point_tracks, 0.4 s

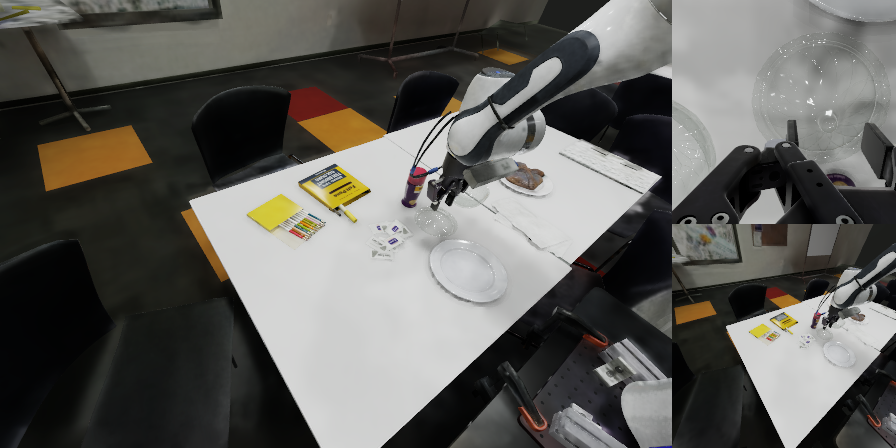R 291 -54 838, -7 69 72, -90 27 -35, 50. Camera 611, 7 -69 -72
0: (457.3, 168.5, 0.752)
1: (451.3, 201.2, 0.850)
2: (431.7, 207.4, 0.826)

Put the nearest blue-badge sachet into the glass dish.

0: (449.5, 165.7, 0.719)
1: (449.1, 204.5, 0.805)
2: (420.7, 202.8, 0.804)
